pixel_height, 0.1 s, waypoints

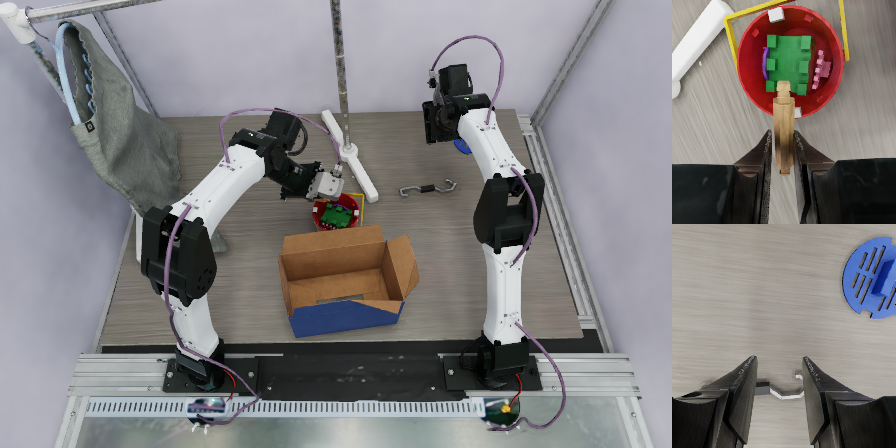R 255 826 745, -1 80 61, 99 -8 12, 37. L -67 796 544, 59 80 7, -27 28 -92, 14. Camera 950, -1 86 51, 100 2 0

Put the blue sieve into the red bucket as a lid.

R456134090509516502501 L320201132491502515486
